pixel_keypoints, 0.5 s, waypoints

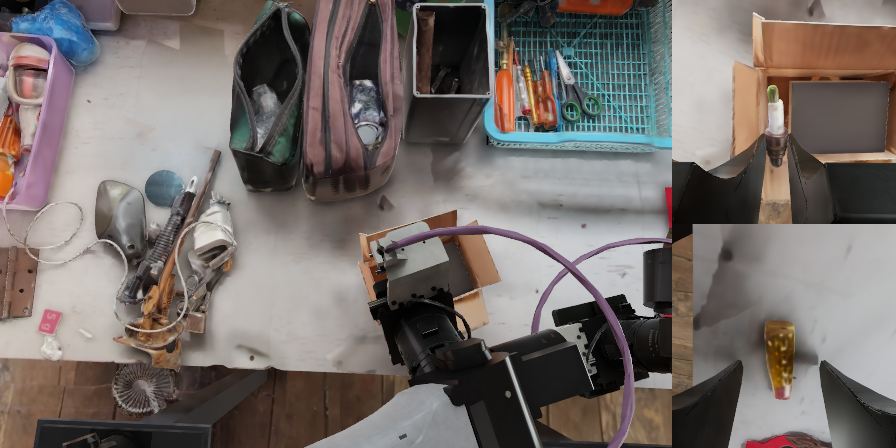R 358 162 647, -18 24 95, -22 -95 20, 57. L 76 90 552, -21 -49 85, 94 -33 4, 16. Camera 692, -2 -19 -98

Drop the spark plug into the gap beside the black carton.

R824670501759710501743633500 L596721531565608526551615526
